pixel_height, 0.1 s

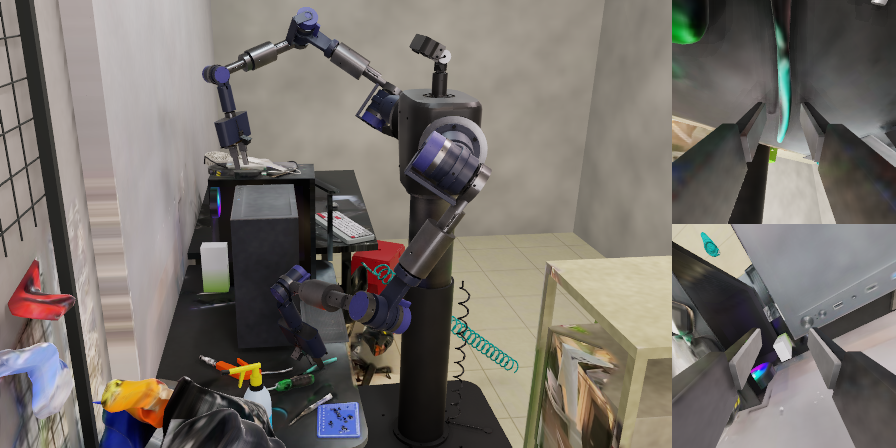R -329 556 2137, 17 99 2, -40 8 -91, 44. L -61 1069 1681, 32 91 28, -67 1 74, 32. Camera 1091, 0 34 94, 100 0 0

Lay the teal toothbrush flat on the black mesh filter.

R242164534500500500501 L317363021500500500493
